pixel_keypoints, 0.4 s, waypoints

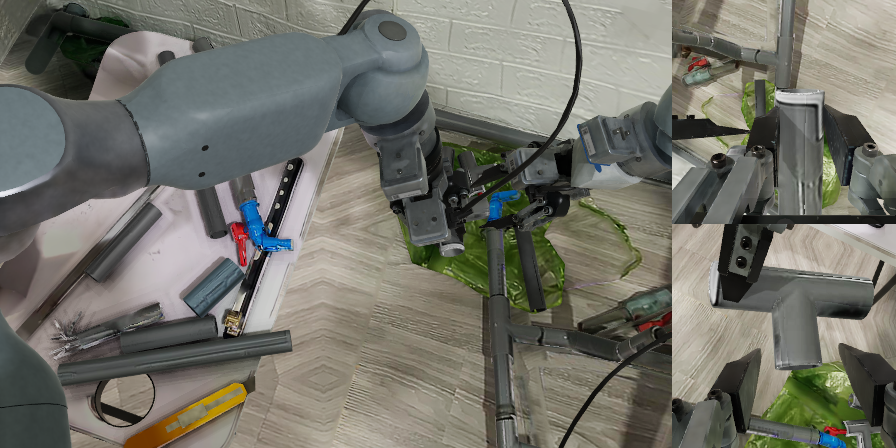R 187 -24 914, -60 27 75, -18 -96 21, 53. L 142 20 892, 35 56 75, -94 22 28, 27. Camera 1196, 0 -39 -92

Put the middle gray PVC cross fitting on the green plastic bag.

R722426499647489504641454494 L588437500605526496621521504
